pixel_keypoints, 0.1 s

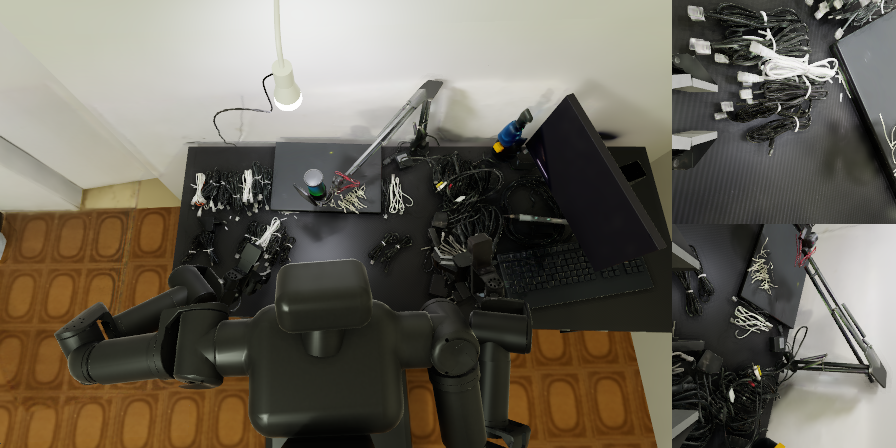R 307 45 1166, -23 -57 79, 95 -29 6, 107. L -229 143 1360, 29 -14 95, 83 52 -18, 37. Camera 1389, -1 -29 -96

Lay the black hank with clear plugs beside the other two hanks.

L410583514437577513420560514
